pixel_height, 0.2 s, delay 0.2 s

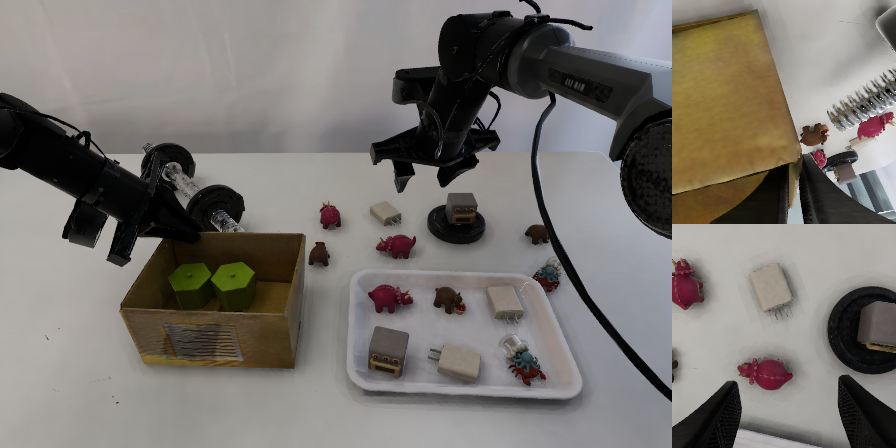R 116 324 535, -8 91 40, 98 0 21, 56. L -199 362 467, 66 73 17, 6 -27 96, 6. Camera 457, -1 60 80, 100 1 0

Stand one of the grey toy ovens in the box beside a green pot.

R452176121500515500504 L189232095500500500495
